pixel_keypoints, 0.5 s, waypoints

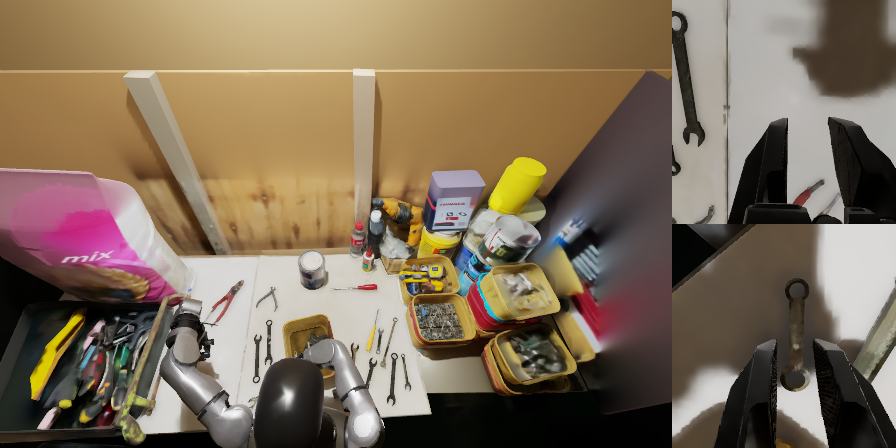R -181 556 889, -11 77 63, -85 -40 33, 18. L -408 397 863, 1 78 63, -99 10 -11, 21. Camera 1051, 2 -66 -75

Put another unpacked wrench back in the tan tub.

R441733475445760481440754474 L355661500363694500374692499
